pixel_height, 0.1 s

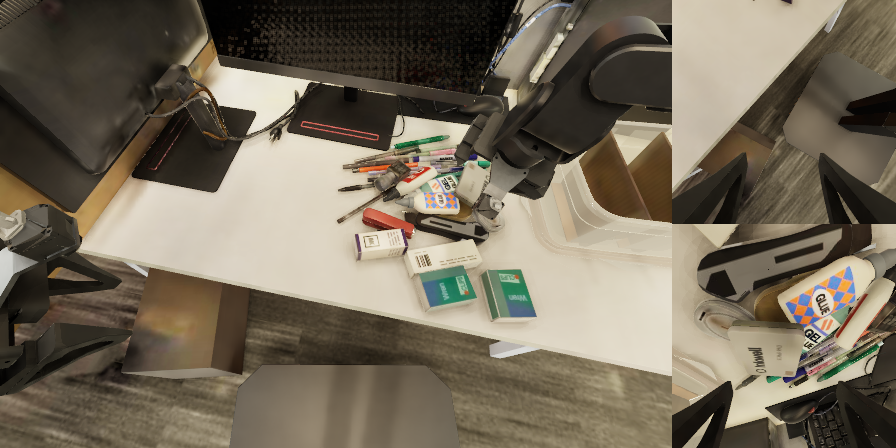R 240 372 311, 1 94 34, -85 -17 49, 82. L -217 291 74, 43 87 24, 49 0 -87, 56. Base. Camera 461, 0 87 50, 100 0 0

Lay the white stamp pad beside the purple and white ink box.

R484170089502498501501 L110309171500500500501 B500500500
